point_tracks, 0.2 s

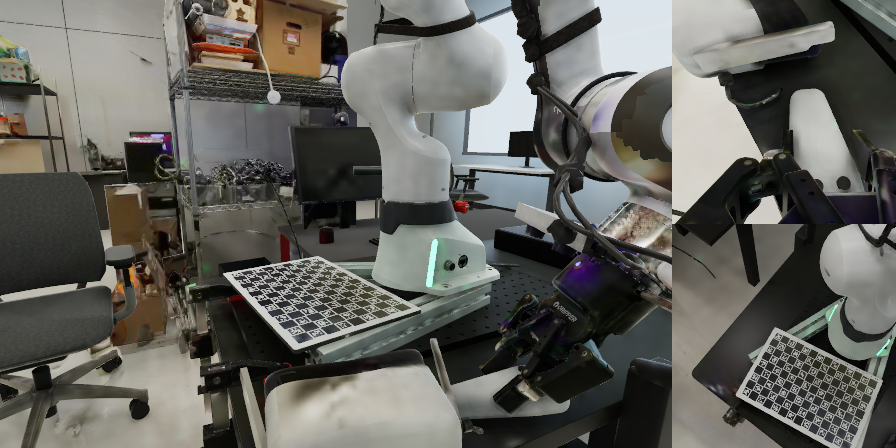R 176 171 393, -62 75 23, 10 -21 97, 47. Camera 273, 0 -98 -21
0: (586.7, 305.4, 0.366)
1: (511.4, 405.2, 0.360)
2: (490.4, 365.1, 0.426)

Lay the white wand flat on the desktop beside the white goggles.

0: (591.7, 312.4, 0.369)
1: (512.3, 401.9, 0.378)
2: (499.8, 378.0, 0.417)
